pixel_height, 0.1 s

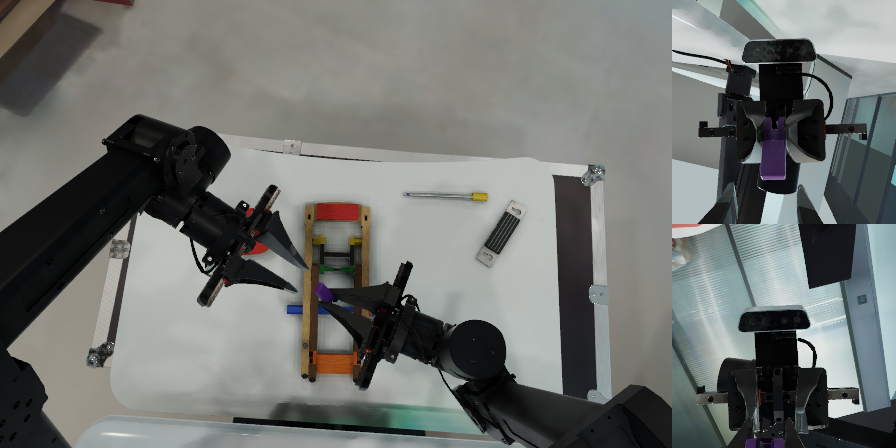R -6 590 34, -92 8 38, -39 -26 -88, 14. L -53 560 61, 78 39 -49, 41 25 87, 28. Camera 759, 0 98 22, 100 0 0

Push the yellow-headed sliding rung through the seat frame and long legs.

R330299169500500500486 L297275200499498499501
